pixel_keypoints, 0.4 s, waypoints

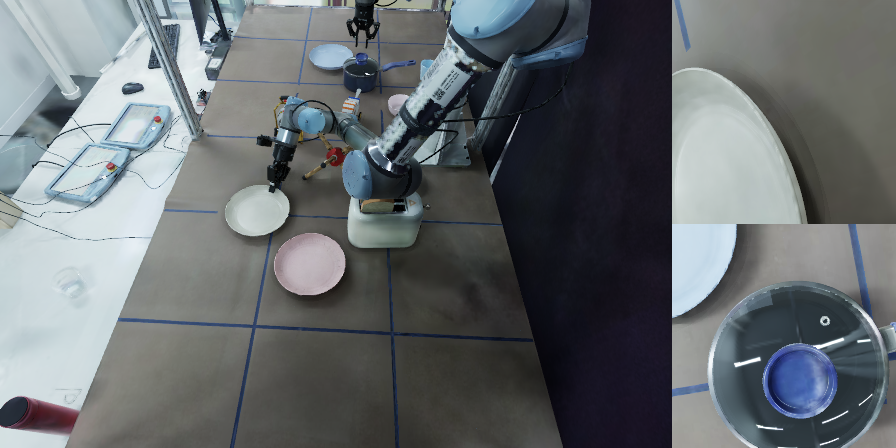R 110 -770 1501, -1 57 82, 97 19 -12, 40. L -227 -128 1283, -31 92 25, 32 -15 94, 22. Camera 1008, 1 -57 -82

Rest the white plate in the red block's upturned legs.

R528188500518231500533233499 L447402499440448495436449503
